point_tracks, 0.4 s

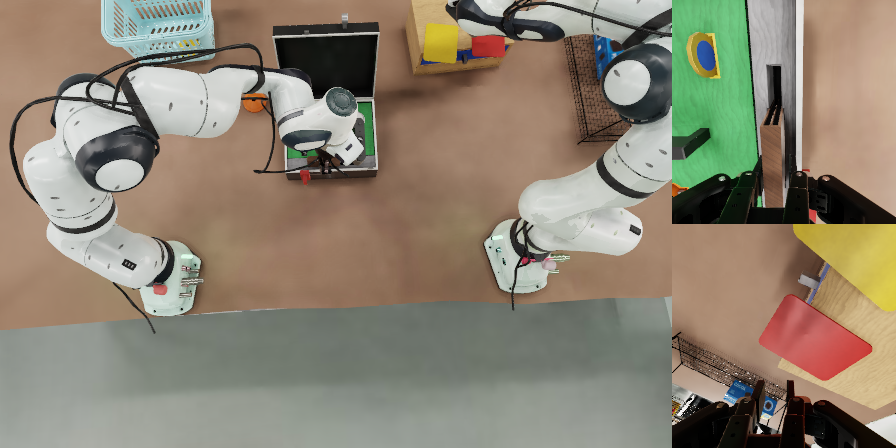R 472 -567 1134, 57 10 81, -45 -80 41, 25. L -41 -187 1183, -15 20 97, 3 98 -20, 27. Camera 1217, -1 -20 -98
0: (490.8, 1.6, 1.037)
1: (506.5, 29.5, 1.125)
2: (496.9, 20.3, 1.143)
10: (327.4, 145.2, 1.067)
11: (322.4, 168.7, 1.178)
12: (322.1, 153.8, 1.187)

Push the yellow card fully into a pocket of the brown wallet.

0: (478.3, 27.6, 1.049)
1: (505.6, 39.0, 1.117)
2: (493.1, 33.4, 1.141)
10: (327.6, 144.5, 1.062)
11: (322.5, 163.6, 1.176)
12: (322.3, 157.1, 1.180)
